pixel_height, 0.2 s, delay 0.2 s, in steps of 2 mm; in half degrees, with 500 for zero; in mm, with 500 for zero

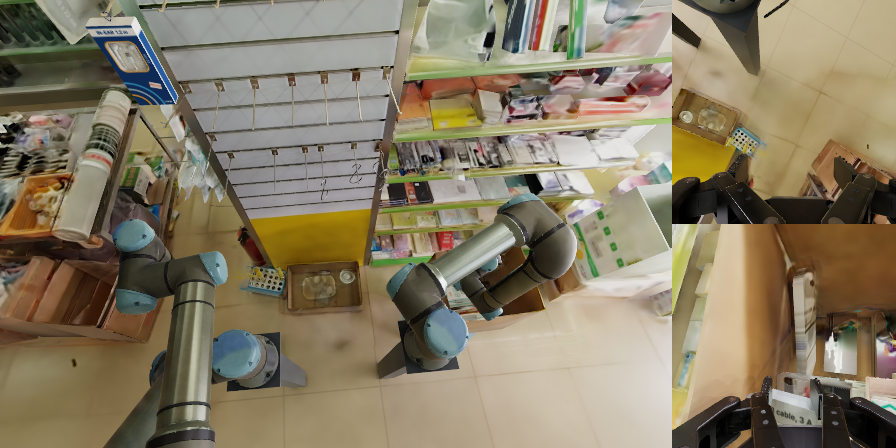R 624 1439 563, 22 91 35, 21 31 -93, 42. L -498 925 303, -15 99 -3, -87 -14 -48, 87. Camera 2245, -2 88 47, 100 2 0

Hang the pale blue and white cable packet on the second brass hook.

R472262395500500500501 L176282660
